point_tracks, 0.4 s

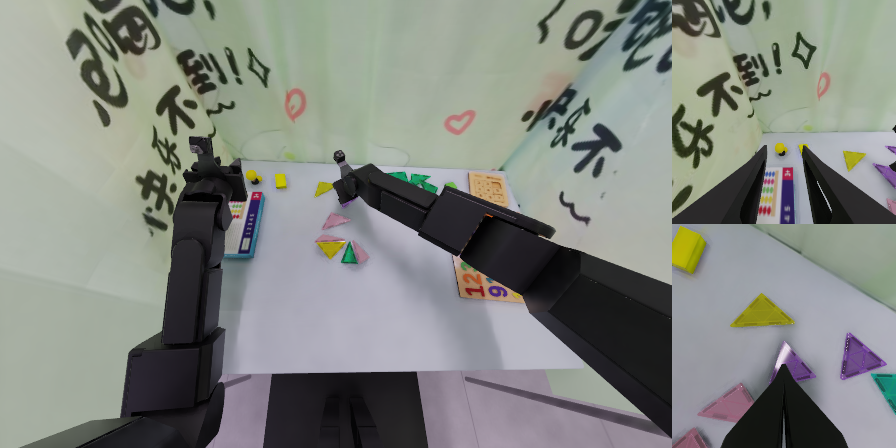R 27 -104 694, -25 5 97, 87 -44 24, 0. L -239 -136 474, -8 -75 66, 99 3 15, 40. Base. Camera 597, -1 -50 -87
0: (356.9, 183.4, 0.577)
1: (341.5, 193.3, 0.691)
2: (346.8, 190.8, 0.696)
10: (212.0, 199.0, 0.395)
11: (242.7, 163.6, 0.478)
12: (214.1, 161.6, 0.469)
base: (0.000, 0.000, 0.000)

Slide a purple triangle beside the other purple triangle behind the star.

0: (358.2, 183.6, 0.580)
1: (342.7, 193.3, 0.693)
2: (348.0, 190.8, 0.698)
10: (212.0, 198.9, 0.395)
11: (242.6, 163.6, 0.478)
12: (214.2, 161.6, 0.469)
base: (0.000, 0.000, -0.001)
